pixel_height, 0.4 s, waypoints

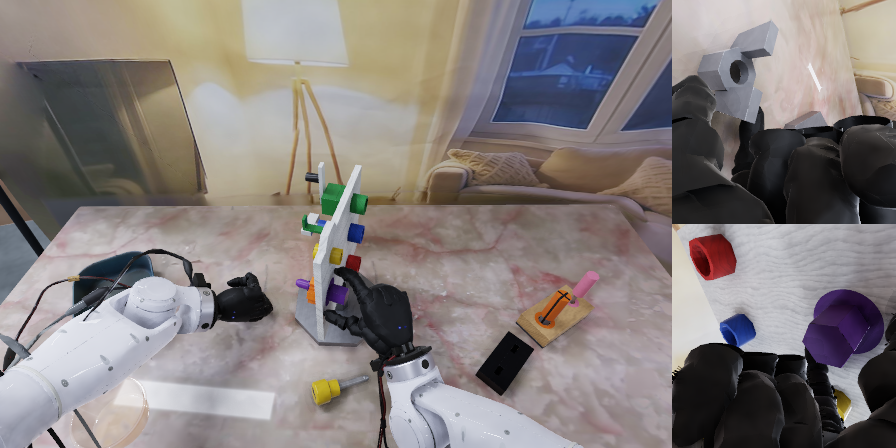R 6 538 365, -92 14 36, -24 50 -83, 51, tips -27 -120 183, -23 -184 188, -18 -134 104, -4 -136 98, 14 -135 95. L -185 693 458, -11 87 47, 97 0 23, 27, tips 10 135 194, 10 173 183, 1 131 108, 14 131 99, 30 132 94. Camera 720, 0 71 71, 100 0 0

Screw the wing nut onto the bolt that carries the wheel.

R340294182500501500459t513488496i510513495 L253298027501499500473t510512493i506489494
